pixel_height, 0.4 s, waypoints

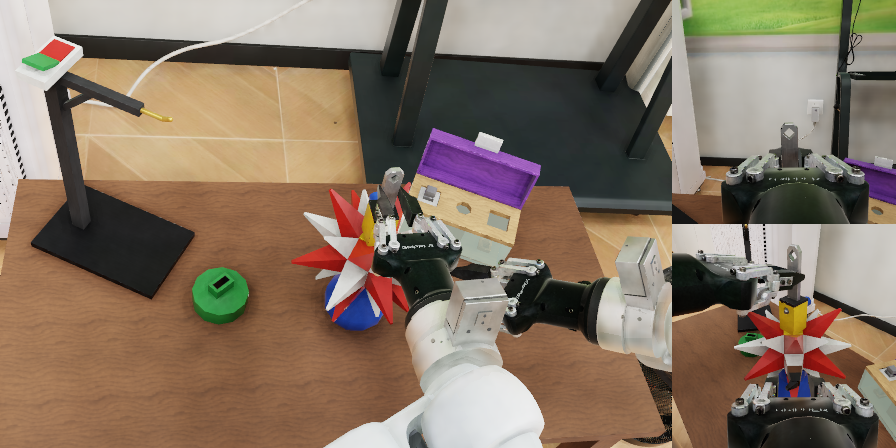R 243 686 457, -70 54 46, 55 0 84, 35. L 158 597 512, -18 17 97, 98 -1 19, 20. Camera 1130, 13 79 60, 99 -16 0

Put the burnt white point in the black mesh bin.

R422277427500498499499 L390195528499501501480
